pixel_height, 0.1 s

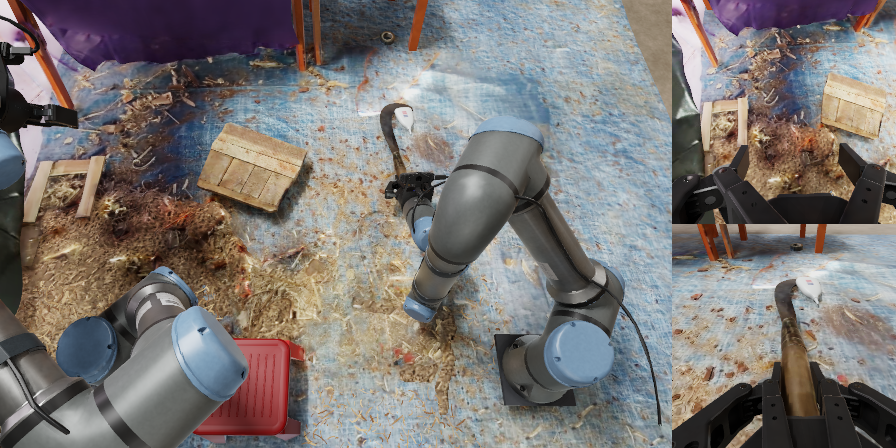R 216 1094 677, -7 53 84, 100 0 8, 32. L -510 666 525, 1 88 48, 100 -1 -1, 88. Camera 1143, 2 90 44, 100 -2 0

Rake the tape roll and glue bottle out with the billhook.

R404171072500500500468
